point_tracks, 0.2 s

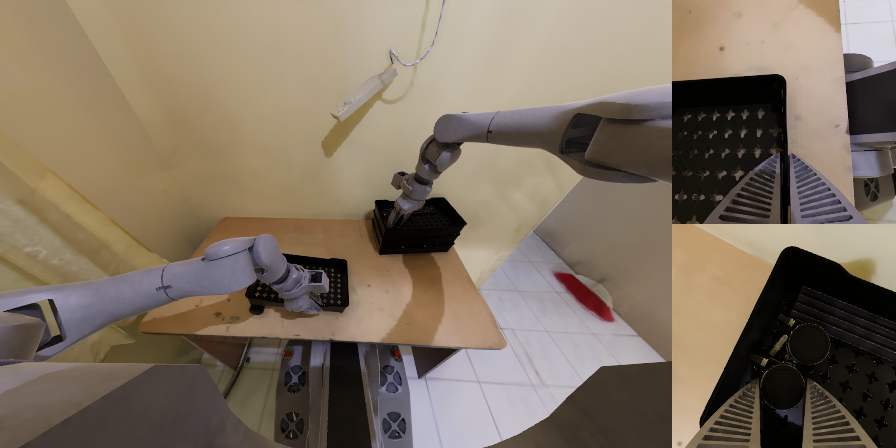R 241 1 788, -11 59 80, 89 -31 35, 46. L -56 274 631, 33 64 69, -2 74 -67, 6. Base. Camera 670, 0 -75 -67
0: (406.6, 204.6, 0.692)
1: (388.4, 226.7, 0.777)
2: (401.0, 221.7, 0.800)
10: (302.6, 293.3, 0.548)
11: (318.7, 311.8, 0.623)
12: (319.4, 303.5, 0.640)
base: (0.000, 0.000, 0.000)

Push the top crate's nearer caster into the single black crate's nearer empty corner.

0: (406.5, 204.4, 0.692)
1: (390.4, 225.6, 0.781)
2: (398.8, 222.3, 0.796)
10: (302.6, 293.3, 0.548)
11: (318.8, 310.8, 0.625)
12: (319.3, 304.5, 0.638)
